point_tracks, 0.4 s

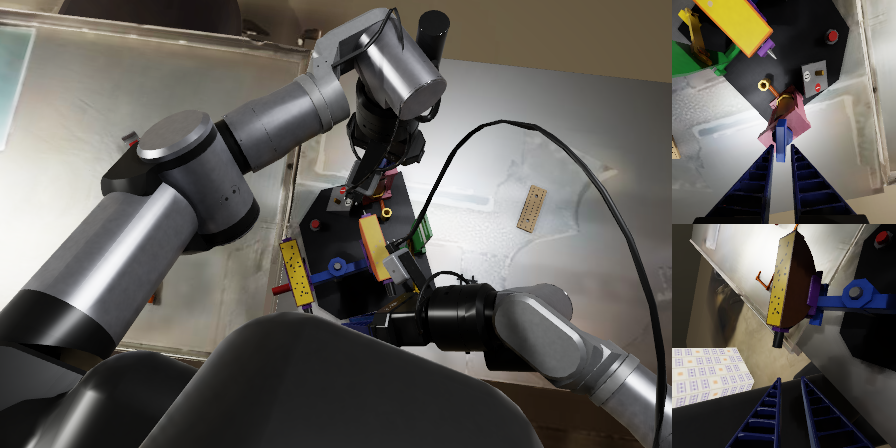R 23 155 792, -80 9 60, 57 -21 79, 22. L 78 -107 852, 2 34 94, -90 -40 16, 19. Camera 973, 0 -25 -97
0: (418.7, 325.0, 0.720)
1: (342.9, 327.6, 0.775)
2: (357.5, 317.8, 0.808)
10: (387.9, 124.1, 0.739)
11: (371.7, 156.7, 0.855)
12: (392.9, 165.5, 0.849)

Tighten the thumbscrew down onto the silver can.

0: (418.7, 325.0, 0.720)
1: (343.0, 327.6, 0.775)
2: (357.4, 317.8, 0.808)
10: (387.4, 125.7, 0.744)
11: (371.1, 157.8, 0.861)
12: (392.0, 166.6, 0.854)
